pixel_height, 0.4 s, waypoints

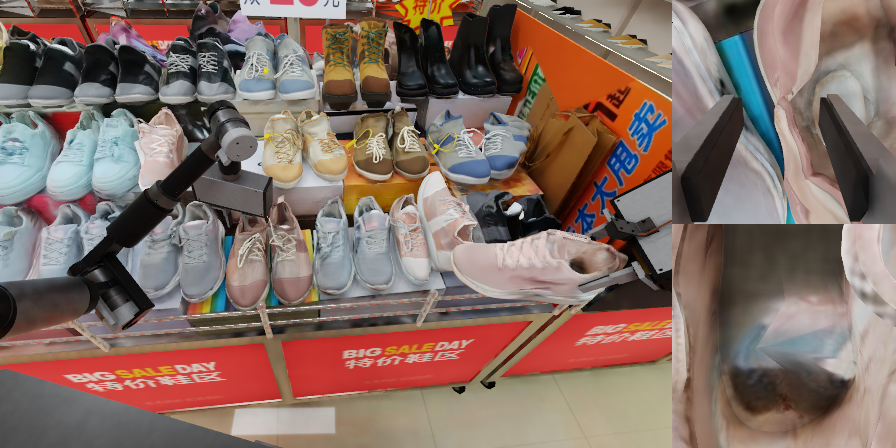R 408 410 305, -50 86 10, 19 0 98, 74. L -212 550 511, -13 98 11, 97 15 -17, 30. Base. Head 13 47. Camera 638, 2 73 68, 100 -3 0

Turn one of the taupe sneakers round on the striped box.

R581265228500500500460 L238231063500500500499 B500500500 E499500
